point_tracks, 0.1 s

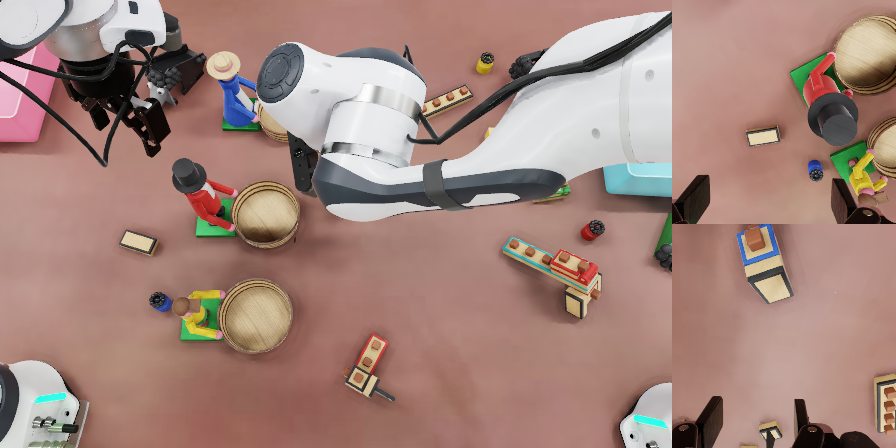R 91 -89 842, 44 20 88, -19 -93 31, 52. L -295 -121 721, -8 51 85, 87 45 -19, 84. Camera 896, -2 -36 -93
0: (362.7, 146.3, 0.737)
1: (395.8, 190.0, 0.831)
2: (386.1, 151.1, 0.853)
10: (102.1, 74.2, 0.618)
11: (157.8, 154.5, 0.711)
12: (100.0, 123.7, 0.731)

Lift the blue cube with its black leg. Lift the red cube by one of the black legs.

0: (337.7, 157.5, 0.753)
1: (376.3, 194.8, 0.848)
2: (361.6, 158.5, 0.871)
10: (85.7, 89.5, 0.642)
11: (143.1, 165.9, 0.732)
12: (87.3, 137.7, 0.754)
